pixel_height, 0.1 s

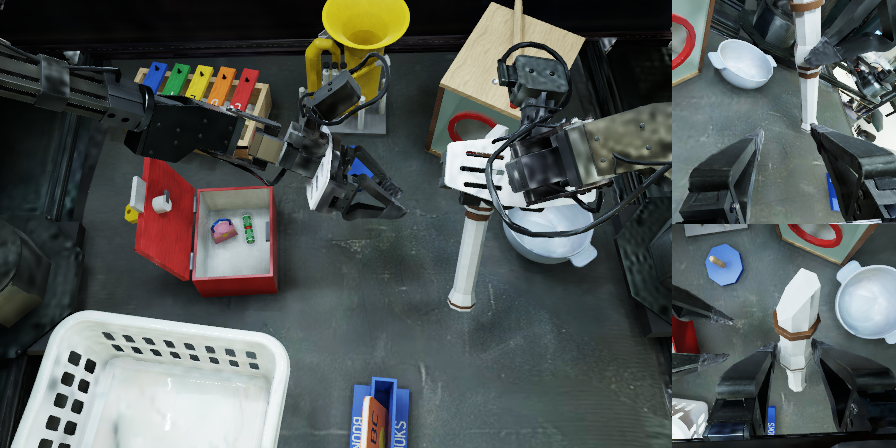R 164 581 333, -11 91 40, 99 14 -5, 32. L 69 622 346, 92 34 -20, 2 -54 -84, 45. Camera 770, 0 89 45, 100 1 0

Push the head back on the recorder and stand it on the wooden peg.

R483193189500500500468 L387189145503500499501
